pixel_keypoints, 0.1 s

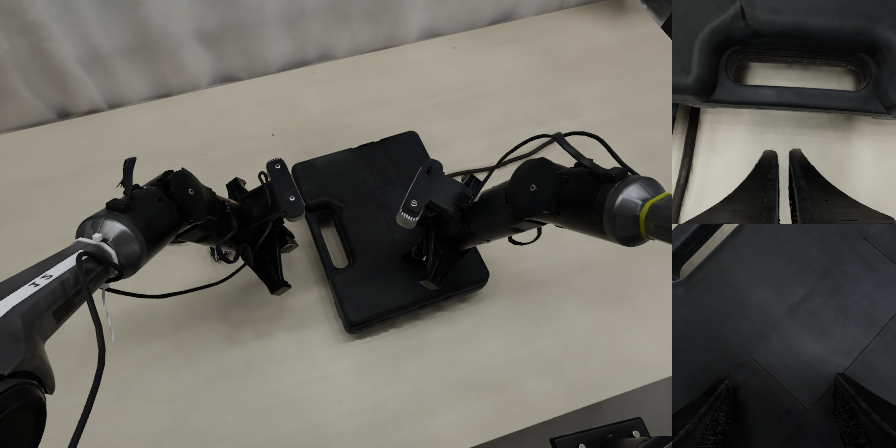R 117 22 646, -41 23 88, 43 -80 41, 54. L -68 25 647, 43 20 88, 42 82 -39, 6. Camera 656, 0 -47 -89

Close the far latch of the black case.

R640493499571556500592488500 L384440550445481538439464536
